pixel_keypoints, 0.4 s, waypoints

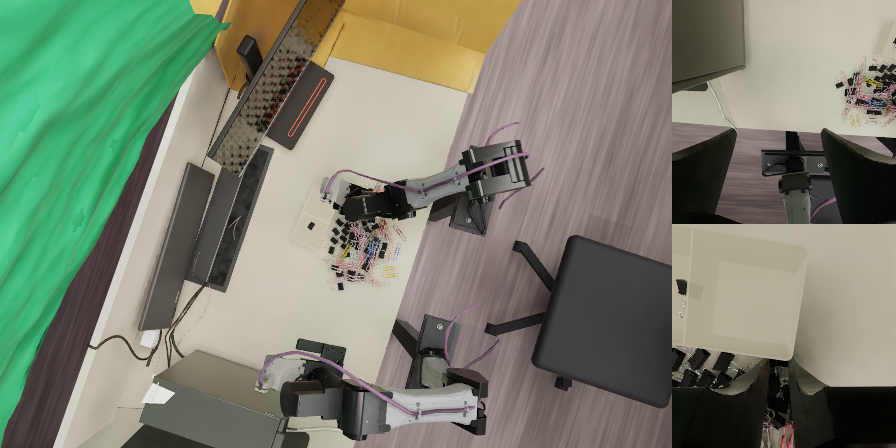R 22 -59 1449, -66 -13 74, 25 -97 5, 18. L -41 301 1134, -44 -6 89, 25 -97 6, 87. Camera 1461, 0 -6 -100

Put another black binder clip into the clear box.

R541474485506473486509459486 L507747500487681500474757500
